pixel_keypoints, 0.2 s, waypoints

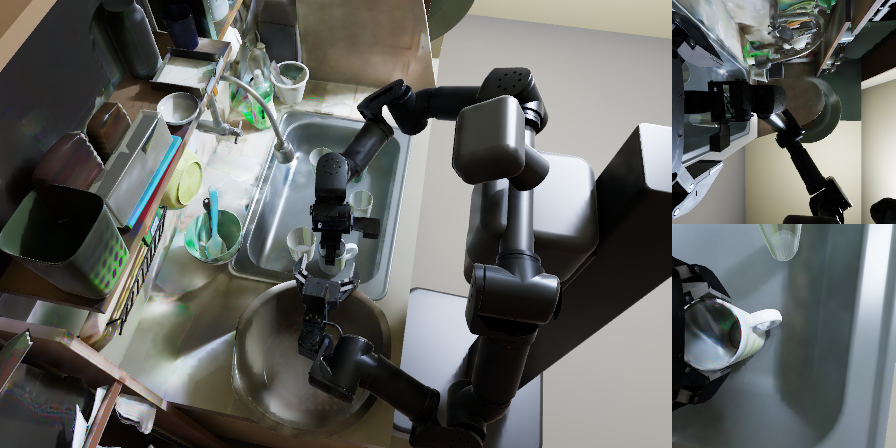R -12 78 1423, -1 52 85, -10 85 -52, 81. L -11 73 1137, 20 -83 51, 98 18 -10, 107. Camera 1336, 0 -52 -85

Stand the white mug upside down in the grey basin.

R496509499498522496494560502 L484618500
